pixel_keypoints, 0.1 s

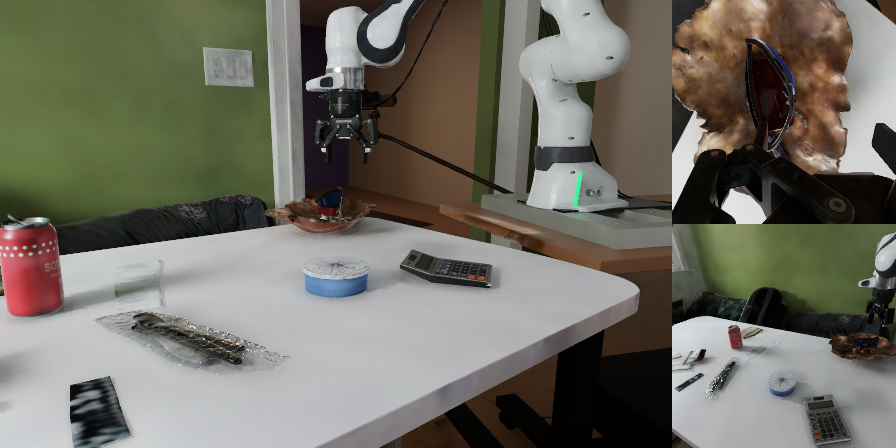R 25 -142 1120, 1 98 21, 92 7 -38, 88. Camera 239, 0 -98 -20

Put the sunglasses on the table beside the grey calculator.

R505337508485413507527415508
